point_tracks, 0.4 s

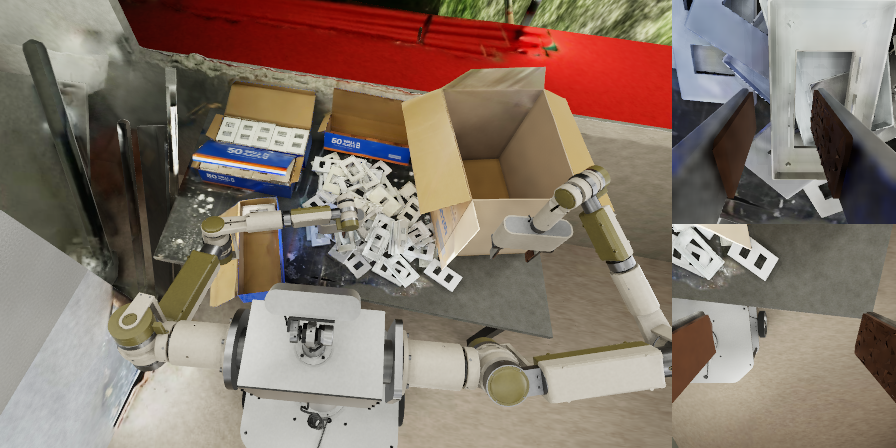R 457 80 1078, 0 45 89, 100 8 -4, 84. L 6 37 1458, -7 36 93, 98 -13 12, 33. Camera 1386, 1 -46 -89
0: (529.7, 235.1, 0.970)
1: (490.4, 252.9, 1.080)
2: (530.6, 256.2, 1.076)
10: (340.5, 222.1, 1.347)
11: (345.1, 233.3, 1.462)
12: (330.5, 235.4, 1.455)

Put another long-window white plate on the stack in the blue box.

10: (340.3, 223.4, 1.358)
11: (340.2, 235.2, 1.471)
12: (334.7, 236.0, 1.468)
